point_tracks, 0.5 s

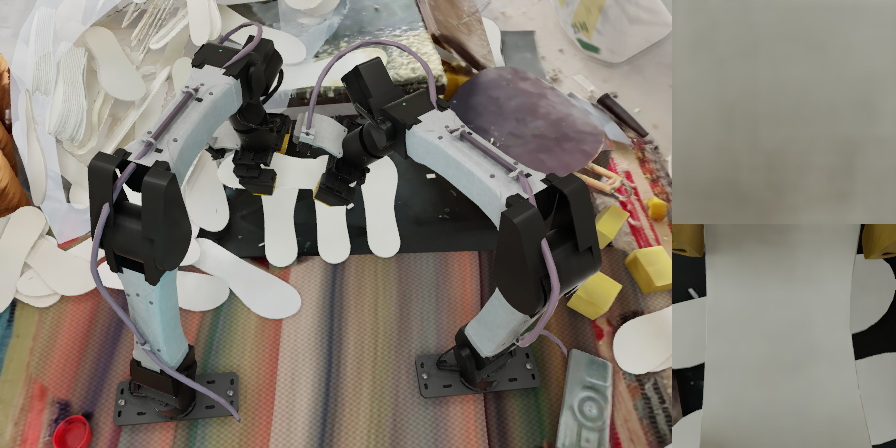R -18 -94 869, -56 23 79, 18 -90 39, 84. L -109 -99 901, 18 47 87, 20 -88 43, 75. Camera 893, -1 -51 -86
0: (369.2, 143.6, 0.773)
1: (319.5, 195.6, 0.848)
2: (331.2, 142.3, 0.889)
10: (251.9, 124.3, 0.797)
11: (280.5, 145.7, 0.922)
12: (266.9, 190.6, 0.881)

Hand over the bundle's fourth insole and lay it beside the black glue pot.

0: (362.3, 146.2, 0.790)
1: (314.7, 198.7, 0.863)
2: (325.3, 145.9, 0.905)
10: (251.7, 124.3, 0.797)
11: (280.1, 146.8, 0.921)
12: (267.1, 189.4, 0.882)
